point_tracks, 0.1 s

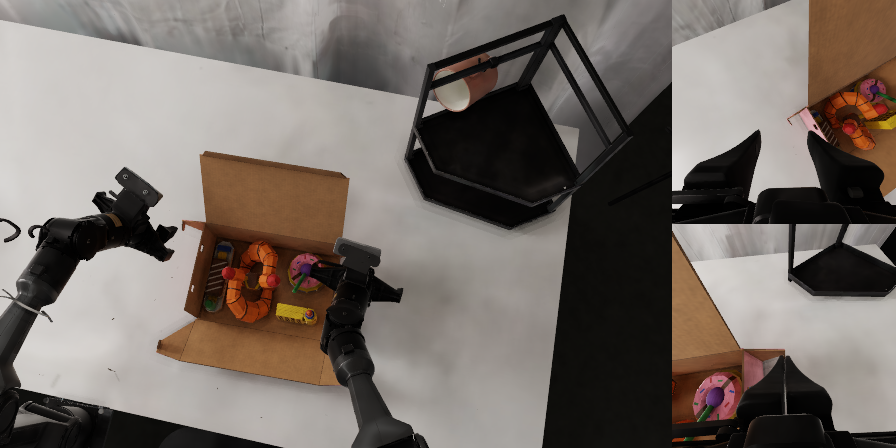R 49 73 1213, 19 -41 89, 96 27 -8, 3. L -313 -5 1156, 32 -11 94, 77 61 -18, 63. Camera 1272, 0 -28 -96
0: (351.7, 297.0, 1.106)
1: (356.8, 262.0, 1.214)
2: (368.6, 265.4, 1.212)
10: (113.9, 229.3, 1.043)
11: (174.3, 235.4, 1.149)
12: (140.4, 206.6, 1.164)

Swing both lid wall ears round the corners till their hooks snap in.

0: (351.7, 296.9, 1.106)
1: (357.5, 262.2, 1.214)
2: (368.0, 265.2, 1.212)
10: (136.2, 223.0, 1.058)
11: (194.9, 233.3, 1.161)
12: (164.7, 201.1, 1.177)
